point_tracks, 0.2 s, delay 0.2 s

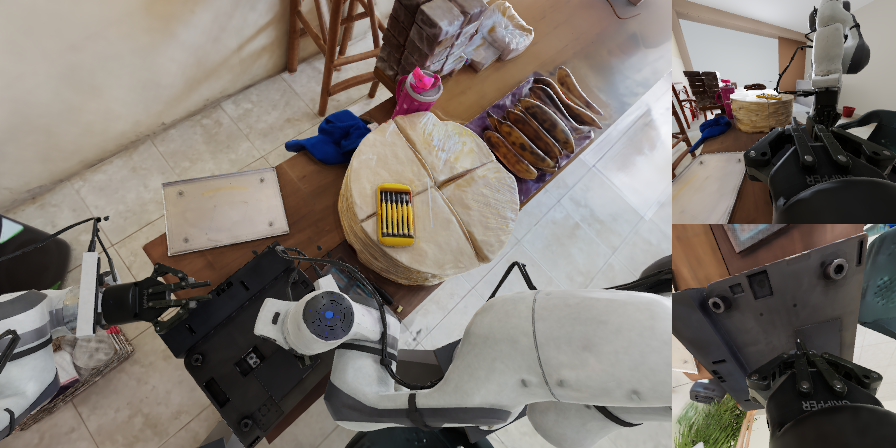R -107 264 741, -29 40 87, 46 85 -24, 3. L -257 130 632, 97 -13 21, 19 93 -32, 21. Camera 914, 15 -34 -93
0: (299.3, 334.2, 0.637)
1: (287.0, 334.9, 0.744)
2: (291.4, 344.5, 0.738)
10: (136.0, 301.8, 0.608)
11: (204.4, 301.4, 0.626)
12: (203.1, 280.3, 0.639)

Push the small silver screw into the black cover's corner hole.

0: (299.2, 334.3, 0.637)
1: (287.3, 335.5, 0.744)
2: (291.1, 343.8, 0.739)
10: (135.8, 302.8, 0.607)
11: (204.4, 302.1, 0.625)
12: (202.9, 280.8, 0.638)
